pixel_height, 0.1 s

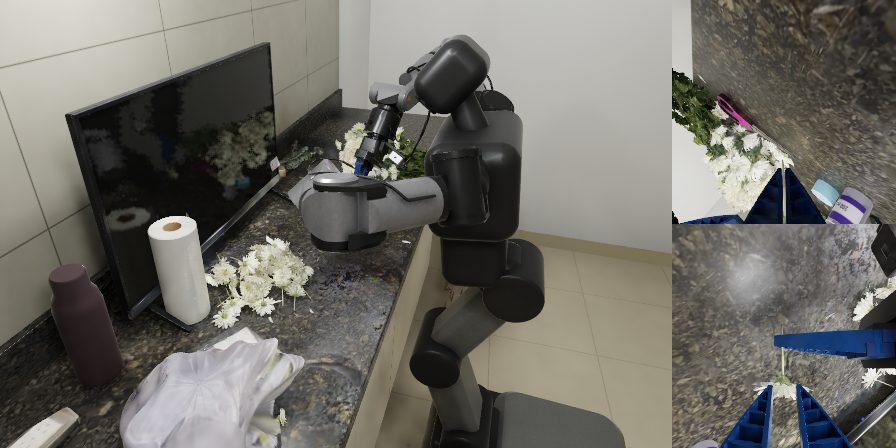R 54 585 1210, -36 83 -43, -38 -55 -74, 16. L 48 633 1170, 35 63 69, -74 64 -20, 2. Camera 720, 0 50 87, 100 0 0

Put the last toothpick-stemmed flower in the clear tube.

R353197116498502499501 L353210088500500500498
